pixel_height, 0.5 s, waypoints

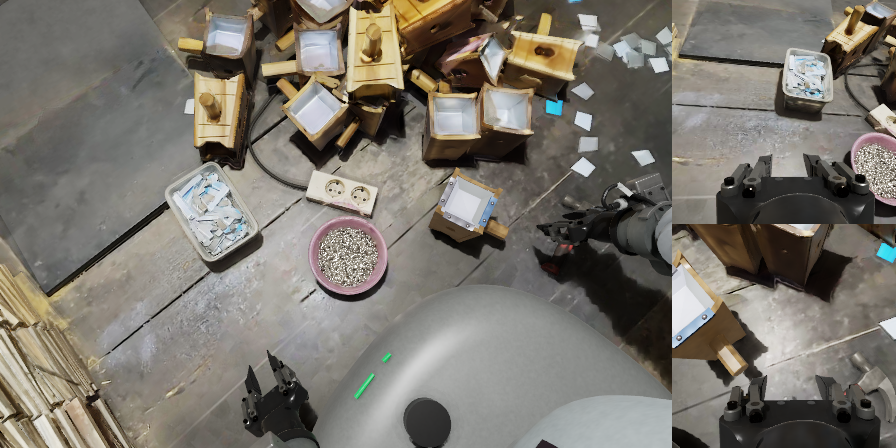R 396 892 213, -21 93 29, 92 9 37, 54. L -116 801 -31, -34 76 56, 76 -13 64, 35. Camera 1012, 0 97 23, 100 0 0

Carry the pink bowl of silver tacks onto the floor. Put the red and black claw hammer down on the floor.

R569221110491528498501 L283331184492500483499
